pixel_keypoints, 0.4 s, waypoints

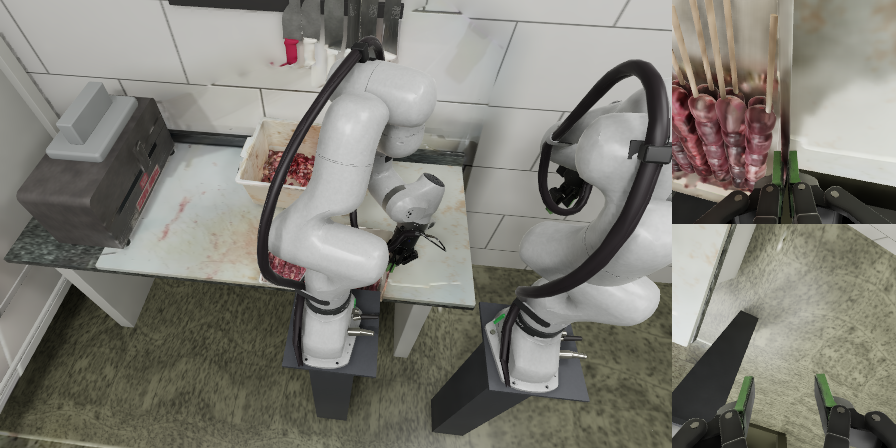R 640 -51 1151, 0 59 81, 92 -31 23, 56. L 176 141 1299, -28 77 57, 96 25 14, 8. Camera 1189, 1 -58 -81

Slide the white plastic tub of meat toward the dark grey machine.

R741431500709480500732467501 L567521497556564498551562499
